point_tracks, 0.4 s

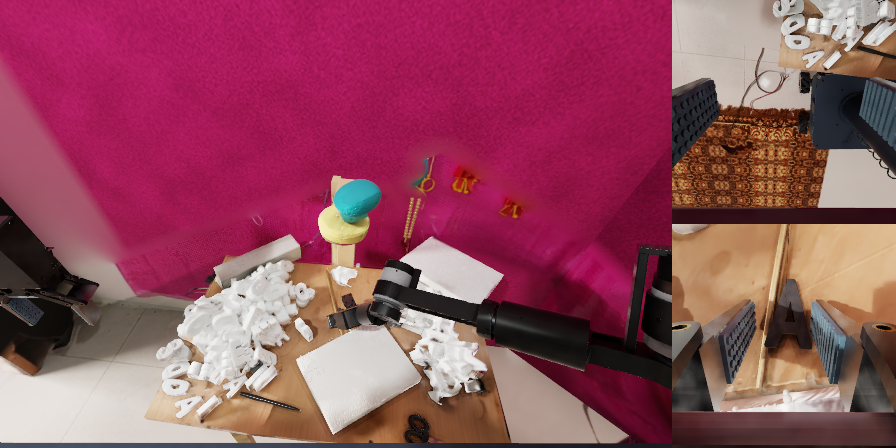R 19 260 905, -20 29 94, 93 -24 27, 39. L -428 152 510, 1 72 69, 100 -1 -1, 84. Base. Camera 838, 1 -73 -68
0: (353.6, 315.2, 0.792)
1: (333.1, 319.4, 0.896)
2: (352.5, 312.8, 0.913)
10: (14.4, 272.8, 0.427)
11: (100.0, 319.3, 0.509)
12: (35.1, 319.5, 0.510)
base: (0.000, 0.000, 0.000)

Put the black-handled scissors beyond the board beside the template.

0: (367.1, 322.5, 0.733)
1: (339.5, 330.4, 0.830)
2: (362.3, 318.3, 0.856)
10: (14.6, 272.8, 0.427)
11: (100.1, 319.4, 0.509)
12: (35.2, 319.6, 0.510)
base: (0.000, 0.000, 0.002)
